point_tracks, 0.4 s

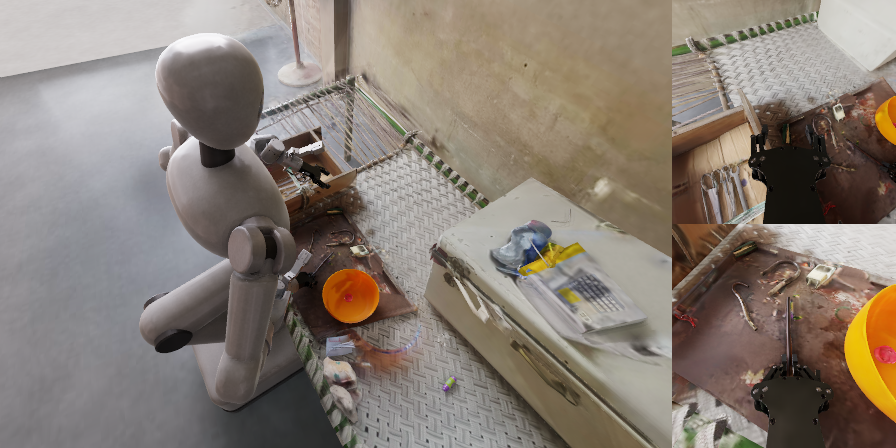R -98 209 1293, 45 -9 89, 81 48 -35, 9. L -40 -185 1344, 78 33 53, 7 80 -60, 68. Camera 1181, 1 -60 -80
0: (294.8, 283.8, 1.187)
1: (308.8, 274.1, 1.299)
2: (314.5, 278.0, 1.288)
10: (302.4, 167.2, 1.281)
11: (327.0, 187.2, 1.318)
12: (326.0, 172.1, 1.371)

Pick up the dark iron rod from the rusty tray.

0: (294.8, 284.2, 1.190)
1: (306.4, 272.8, 1.306)
2: (316.8, 279.9, 1.287)
10: (302.4, 167.2, 1.281)
11: (327.0, 187.3, 1.318)
12: (326.0, 172.0, 1.371)
